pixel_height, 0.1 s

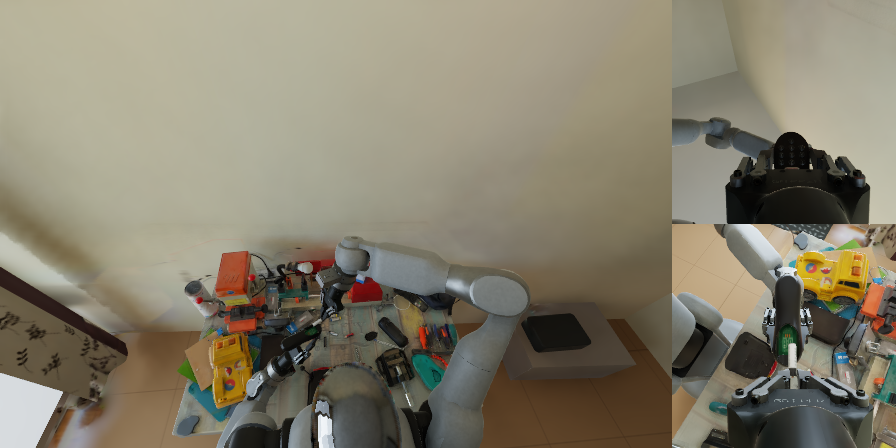R -57 899 387, -33 92 -20, -52 0 85, 9. L -92 951 359, 64 -66 39, -52 0 85, 45. Camera 1286, -1 75 67, 100 1 0

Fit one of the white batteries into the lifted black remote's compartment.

R322319385500500500491 L313333335500500500455
